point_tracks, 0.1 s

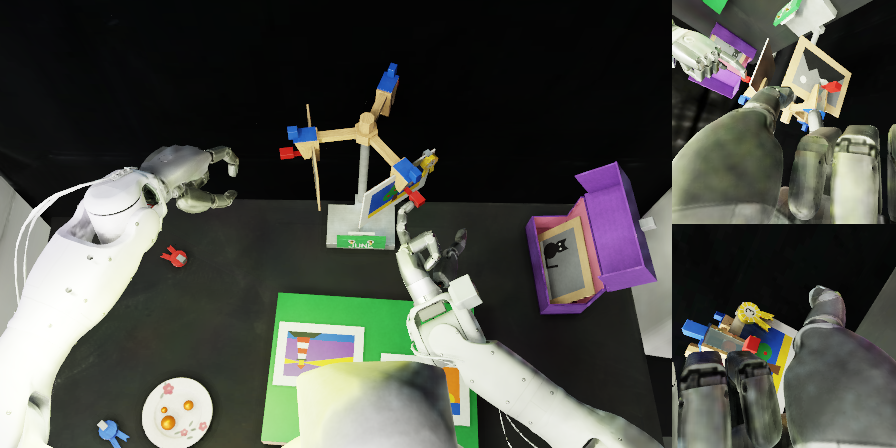R 188 -11 1103, 48 -85 22, 87 49 1, 93, tips -62 -45 199, -60 -152 199, -22 -77 99, -1 -79 92, 17 -86 81. L -177 -69 1031, 52 24 82, -6 -95 32, 27, tips -45 80 195, -44 115 196, -20 76 100, 0 78 94, 19 84 83. Camera 1232, -1 -45 -90
0: (409.9, 275.6, 1.076)
1: (412.8, 202.9, 1.102)
2: (466.8, 233.4, 1.103)
3: (-0.062, -0.045, 0.199)
4: (-0.060, -0.152, 0.199)
5: (-0.022, -0.077, 0.099)
6: (-0.001, -0.079, 0.092)
7: (0.017, -0.086, 0.081)
10: (180.1, 160.4, 0.933)
11: (231.5, 170.8, 1.039)
12: (231.8, 196.4, 1.024)
13: (-0.045, 0.080, 0.195)
14: (-0.044, 0.115, 0.196)
15: (-0.020, 0.076, 0.100)
16: (0.000, 0.078, 0.094)
17: (0.019, 0.084, 0.083)

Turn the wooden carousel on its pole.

0: (417.0, 272.0, 1.080)
1: (419.0, 199.1, 1.105)
2: (474.2, 229.8, 1.105)
3: (-0.062, -0.046, 0.200)
10: (180.1, 160.5, 0.933)
11: (231.4, 170.5, 1.039)
12: (231.7, 196.8, 1.024)
13: (-0.045, 0.081, 0.195)
14: (-0.043, 0.115, 0.196)
